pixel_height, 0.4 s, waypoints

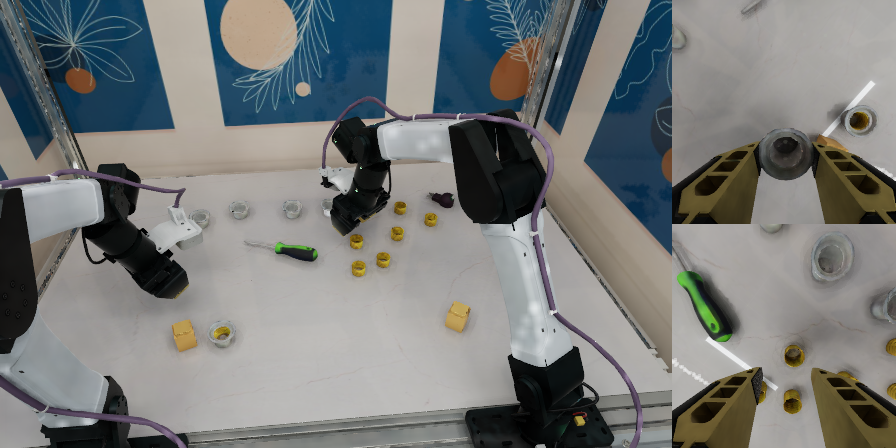R 35 607 733, -18 96 23, 71 -4 70, 47. L -294 587 555, 23 93 29, 70 5 -71, 47. Camera 676, 0 64 77, 100 0 0

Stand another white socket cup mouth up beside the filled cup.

R355227050501498503501 L208293087506527497495
